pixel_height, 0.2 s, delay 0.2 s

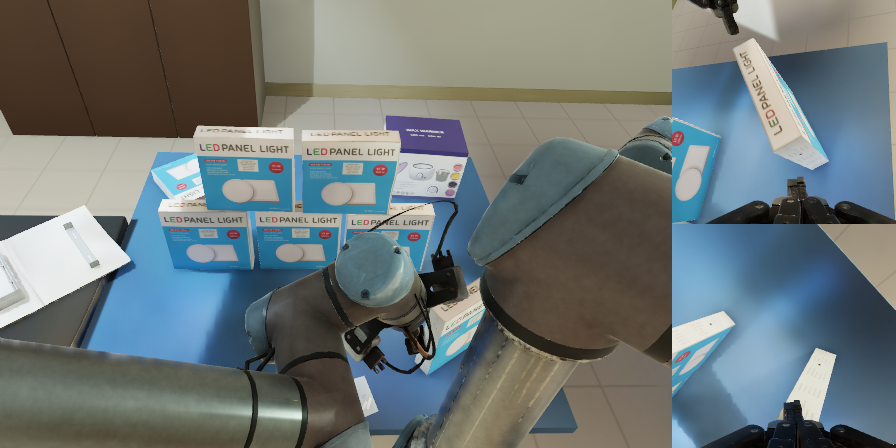R 365 642 593, -49 87 -2, 66 36 -66, 0. L 153 634 449, 32 86 40, 18 36 -92, 0. Camera 837, 3 69 72, 100 -4 0

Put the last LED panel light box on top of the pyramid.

R521251216467521475542 L406315216499500501500
